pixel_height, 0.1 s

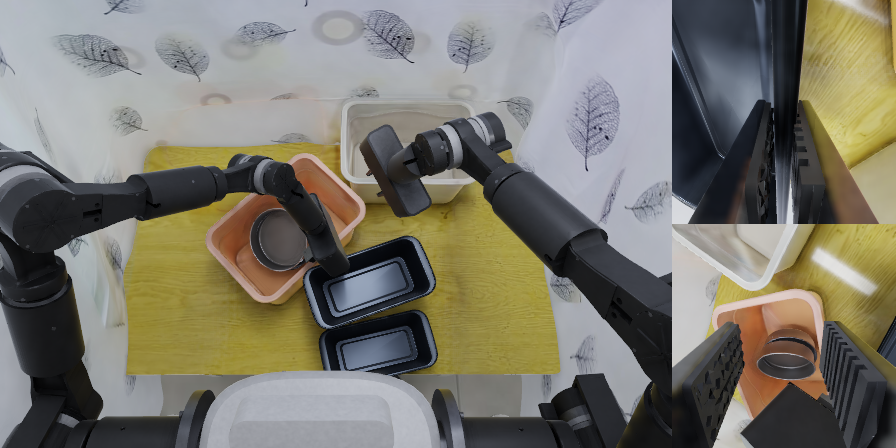R 66 820 378, -16 94 29, 47 33 -81, 36. L -3 959 269, 34 92 -20, -31 32 90, 7. Camera 1182, -1 94 34, 100 2 0

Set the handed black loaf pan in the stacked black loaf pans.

R379182361500500500499 L350292183499507501493
